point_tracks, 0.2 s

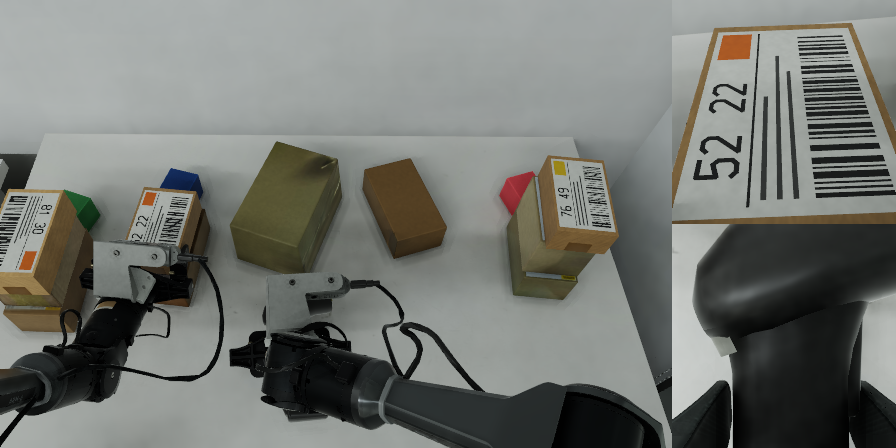R -62 167 733, -11 15 98, 99 -4 12, 53. L -258 42 787, 8 -55 83, 99 9 -4, 80. Camera 779, 3 -55 -83
0: (292.6, 357.7, 0.615)
1: (261.8, 351.6, 0.728)
2: (316.7, 347.7, 0.737)
10: (121.3, 310.8, 0.687)
11: (189.9, 256.9, 0.785)
12: (121.1, 250.1, 0.789)

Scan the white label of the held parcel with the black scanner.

0: (302.2, 365.4, 0.643)
1: (294.2, 354.8, 0.761)
2: (317.1, 352.2, 0.762)
10: (121.9, 316.6, 0.695)
11: (176.2, 262.1, 0.795)
12: (135.7, 257.9, 0.797)
